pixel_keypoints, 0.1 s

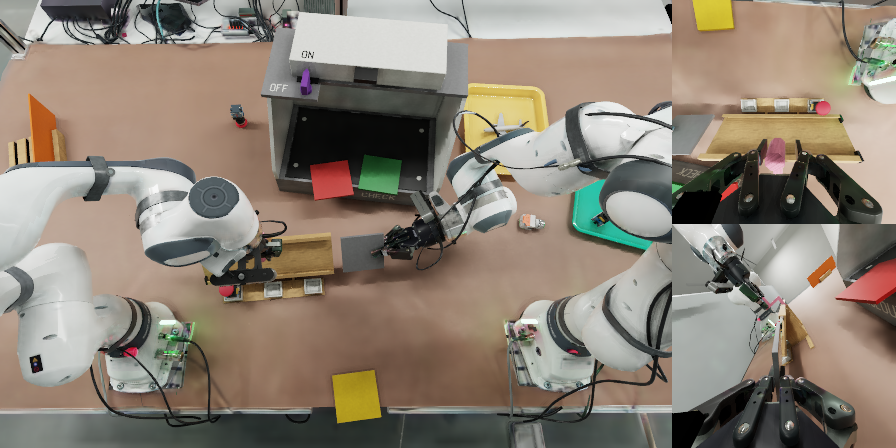R 107 73 973, -91 39 16, -7 -52 85, 7. L -186 77 882, 0 34 94, -100 8 -3, 46. Camera 1042, -1 -35 -94

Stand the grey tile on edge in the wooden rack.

R584516502541544505540538499 L411524492409549493437545492
